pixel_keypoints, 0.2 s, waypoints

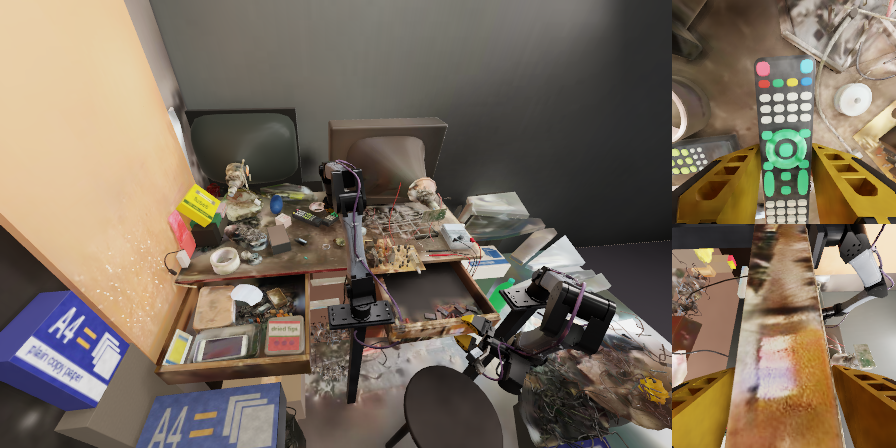R 431 359 849, -79 -37 48, 0 -79 -61, 90. L 7 -43 1109, 16 69 70, 79 34 -51, 41. Camera 729, 0 -79 -62

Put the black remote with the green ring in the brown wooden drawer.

R665686495622666490630643504 L497446469505480479497475471
